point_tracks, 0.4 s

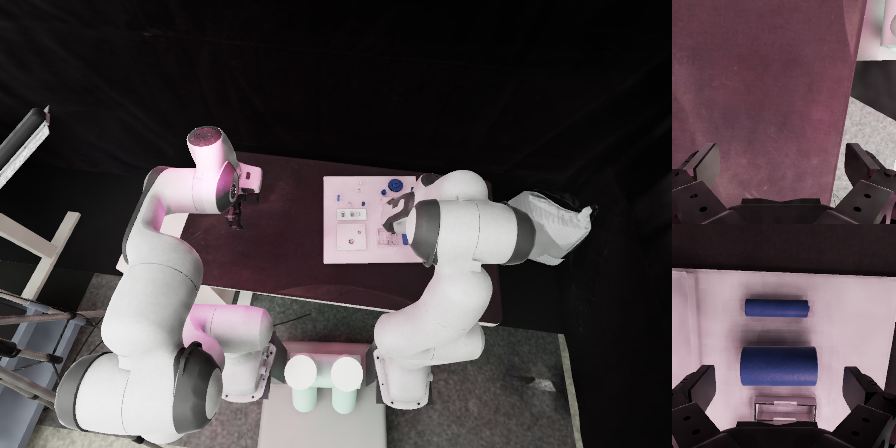R 269 30 1289, -2 46 89, 4 89 -46, 85. L -271 -32 1015, 0 46 89, -2 89 -46, 85. Camera 1209, 2 -47 -88
0: (416.6, 216.3, 1.183)
1: (407.3, 219.6, 1.313)
2: (411.4, 245.2, 1.265)
10: (231.3, 190.3, 0.908)
11: (239.6, 229.0, 0.991)
12: (244.7, 197.2, 1.039)

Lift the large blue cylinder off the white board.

0: (416.6, 216.6, 1.186)
1: (407.3, 219.8, 1.316)
2: (411.4, 245.4, 1.268)
